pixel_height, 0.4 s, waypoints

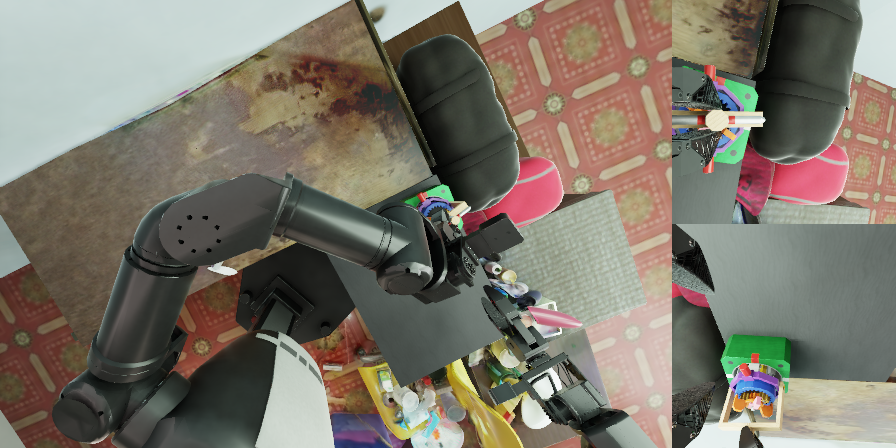R 367 675 -241, -36 70 62, -35 -72 60, 85. L 263 647 -59, 41 86 30, 61 -1 -79, 18. Camera 819, 0 99 -11, 100 0 0

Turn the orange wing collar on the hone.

R489300150501500499499 L452220188500499499482
